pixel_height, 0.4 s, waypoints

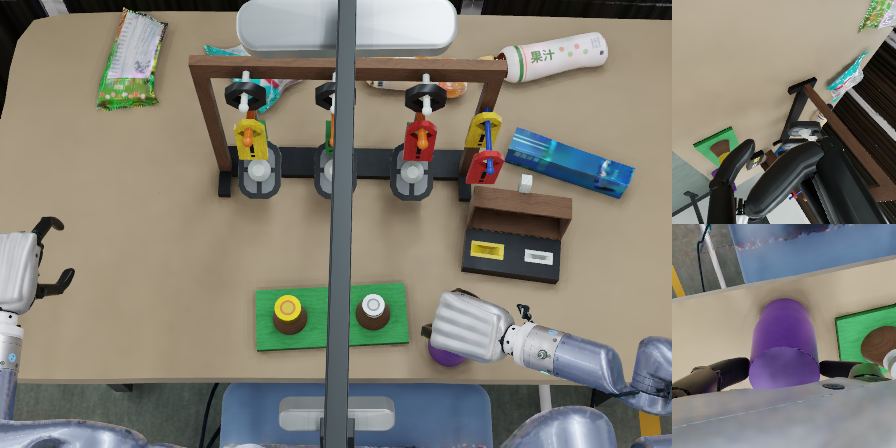R 177 1181 312, 2 99 13, -98 -1 19, 54, tips -13 85 139, -25 125 153, -27 73 96, -43 81 86, -57 79 69. L -384 1102 407, 64 59 49, -15 -54 83, 55, tips 24 79 133, 44 124 147, 37 72 86, 53 78 76, 67 77 62. Camera 1278, 0 93 38, 100 0 0

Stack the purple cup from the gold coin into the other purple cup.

R457334082500500500483t500500500i500500500m500500500 L063251175500500500502t500500500i500499500m500500500
